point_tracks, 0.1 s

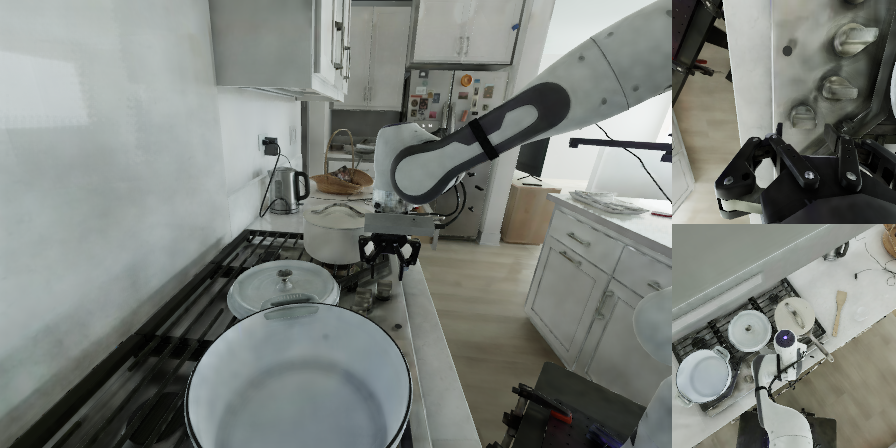R 120 124 714, -1 94 34, -99 -5 11, 61. Camera 426, 3 -94 -35
0: (389.8, 228.8, 0.673)
1: (403.1, 276.8, 0.709)
2: (369.3, 274.3, 0.718)

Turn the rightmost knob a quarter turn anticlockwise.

0: (389.5, 235.1, 0.677)
1: (402.1, 282.2, 0.716)
2: (368.3, 279.0, 0.725)
